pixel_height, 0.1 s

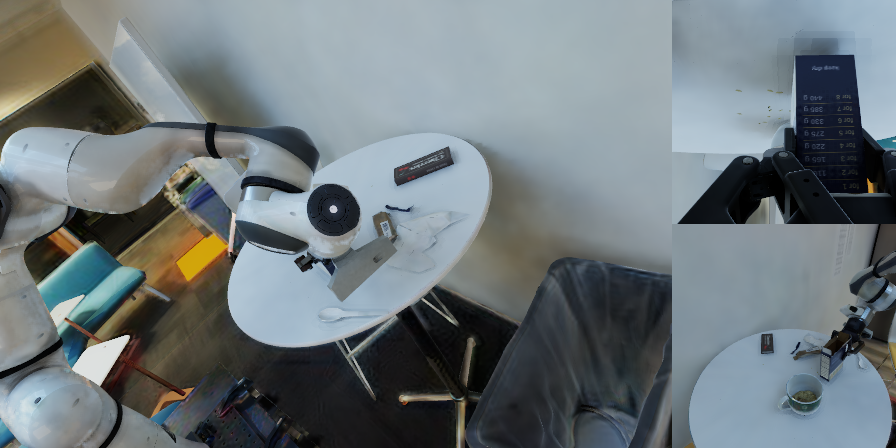R -278 441 637, -42 62 66, -85 -1 -52, 43. Camera 516, -28 50 82, 87 49 0

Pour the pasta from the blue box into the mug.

R330252064501499499460
